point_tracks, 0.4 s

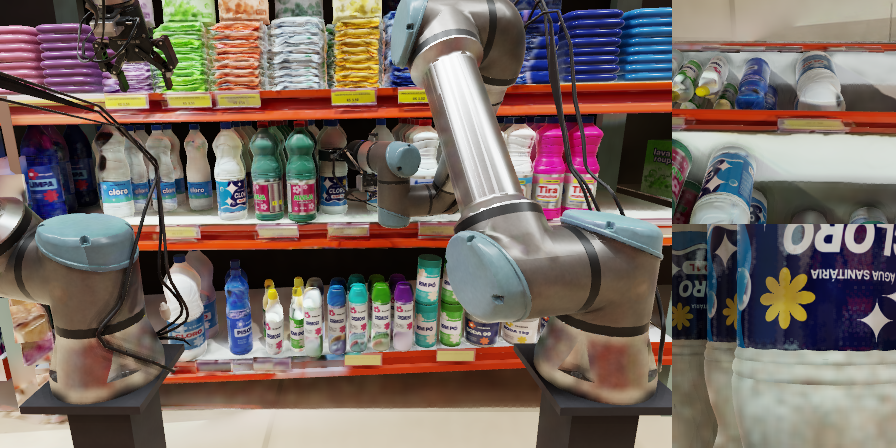R -9 -198 1206, -52 -19 83, -85 14 -50, 78. L -391 -280 910, 4 72 69, -100 3 3, 87. Camera 270, -2 -97 -24
0: (357.3, 154.9, 1.106)
1: (347.7, 151.3, 1.230)
2: (317.4, 153.5, 1.181)
10: (126.9, 30.4, 0.827)
11: (123.1, 90.6, 0.912)
12: (173.9, 88.5, 0.908)

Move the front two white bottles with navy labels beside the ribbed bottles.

0: (355.9, 154.9, 1.109)
1: (340.5, 151.7, 1.223)
2: (322.6, 153.0, 1.194)
